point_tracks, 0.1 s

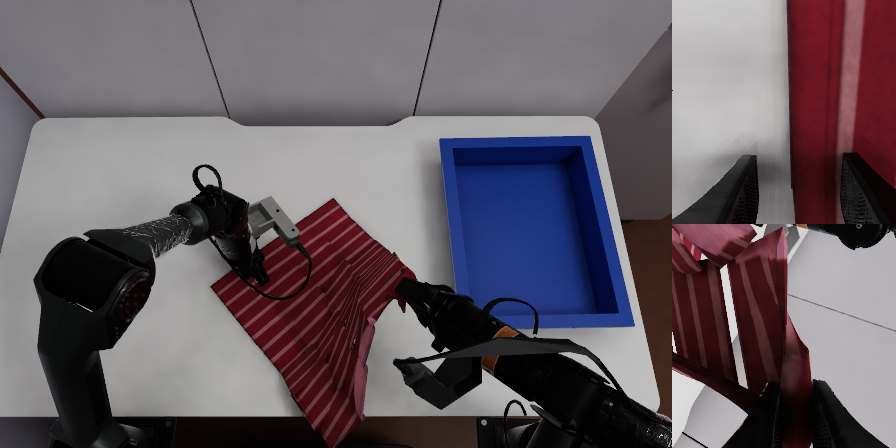R 92 86 676, -64 -39 66, -48 -47 -74, 12. L -170 66 983, -1 39 92, 61 73 -30, 36. Camera 951, 0 -38 -93
0: (485.1, 341.5, 0.596)
1: (412.6, 295.6, 0.688)
2: (403.1, 286.3, 0.664)
10: (233.9, 235.6, 0.872)
11: (253.0, 270.6, 0.974)
12: (236.1, 248.0, 0.991)

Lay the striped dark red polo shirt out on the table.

0: (485.2, 341.4, 0.596)
1: (411.0, 293.8, 0.683)
2: (405.0, 287.9, 0.669)
10: (234.4, 237.3, 0.878)
11: (252.5, 270.9, 0.981)
12: (237.3, 250.7, 0.996)
